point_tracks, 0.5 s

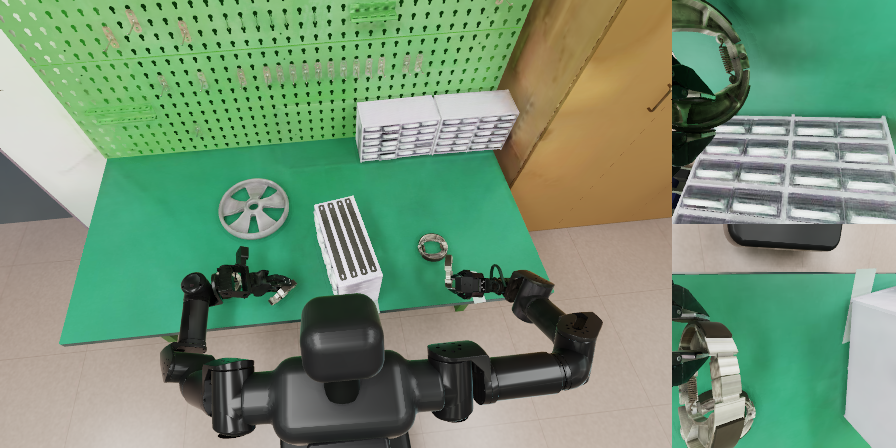R 414 212 1370, -48 10 87, 5 -99 14, 25. L -173 211 1343, 82 14 56, 53 -58 -62, 25. Camera 1371, -2 -52 -85
0: (480.0, 285.2, 1.266)
1: (452.6, 290.2, 1.367)
2: (452.8, 277.3, 1.373)
10: (253.8, 282.6, 1.276)
11: (289.0, 281.5, 1.329)
12: (283.3, 287.6, 1.357)

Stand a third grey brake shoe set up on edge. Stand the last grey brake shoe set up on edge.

0: (493.6, 293.6, 1.265)
1: (461.4, 292.1, 1.358)
2: (462.9, 286.6, 1.364)
10: (250.7, 283.1, 1.279)
11: (284.8, 283.8, 1.336)
12: (282.7, 288.0, 1.346)
